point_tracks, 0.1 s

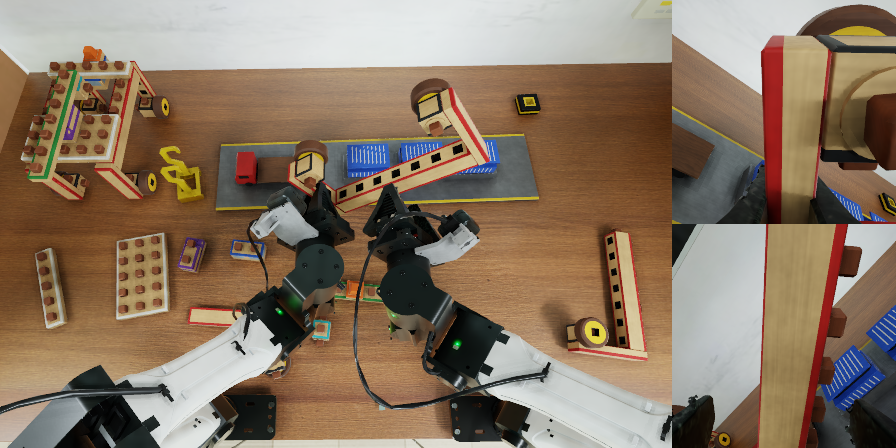R 97 -31 590, 1 -87 49, 63 39 67, 65. L -30 -52 639, 0 -88 48, 80 -29 -53, 15. Camera 785, -1 -36 -93
0: (409.3, 280.0, 0.531)
1: (386.7, 190.2, 0.562)
2: (417.1, 214.6, 0.619)
10: (315.0, 261.0, 0.581)
11: (325.6, 187.4, 0.630)
12: (308.4, 194.8, 0.648)

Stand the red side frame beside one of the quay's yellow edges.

0: (409.2, 279.9, 0.531)
1: (386.8, 189.9, 0.561)
2: (417.2, 214.5, 0.619)
10: (315.0, 261.0, 0.581)
11: (321.8, 189.1, 0.634)
12: (312.0, 193.3, 0.644)
